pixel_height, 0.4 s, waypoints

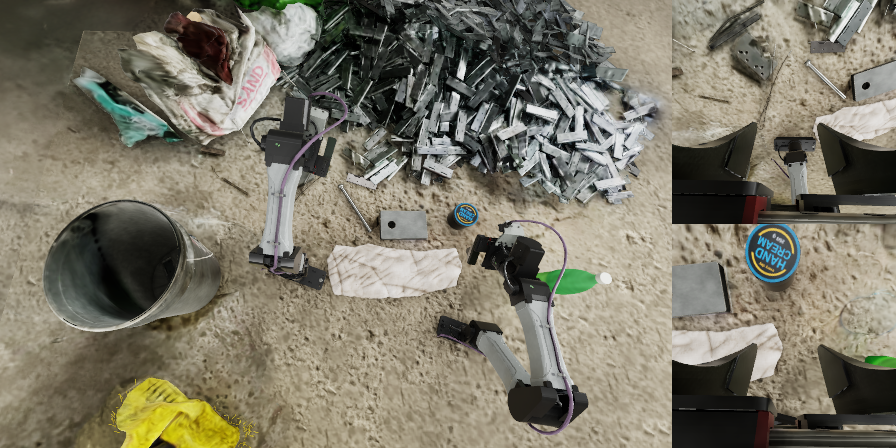R 502 923 159, 5 75 65, 99 2 -10, 87. L -61 738 373, 17 88 44, 94 -1 -34, 87. Camera 1058, 2 97 26, 100 -2 0

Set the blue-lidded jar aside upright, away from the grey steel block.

R476241122522498497500
